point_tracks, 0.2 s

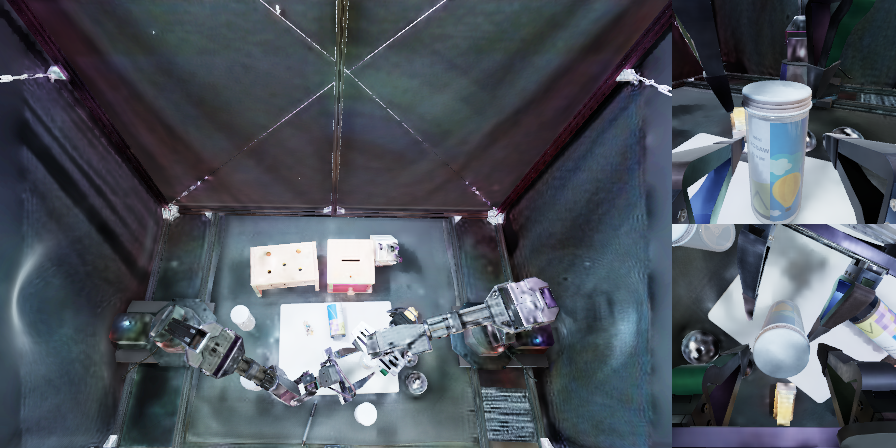R 100 363 1058, -2 45 89, -71 -64 31, 62. L 86 393 1086, 93 -29 23, 37 83 -42, 62. Camera 1237, 2 -45 -89
0: (377.3, 348.2, 0.951)
1: (383.3, 366.3, 1.045)
2: (361.5, 344.2, 1.070)
10: (327.0, 378.3, 1.058)
11: (372.2, 376.3, 1.069)
12: (360.7, 348.1, 1.103)

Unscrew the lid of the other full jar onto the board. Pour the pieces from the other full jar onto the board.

0: (376.5, 348.6, 0.955)
1: (382.7, 366.5, 1.050)
2: (360.8, 344.5, 1.075)
10: (333.8, 374.6, 1.080)
11: (378.0, 372.5, 1.092)
12: (366.2, 344.7, 1.126)
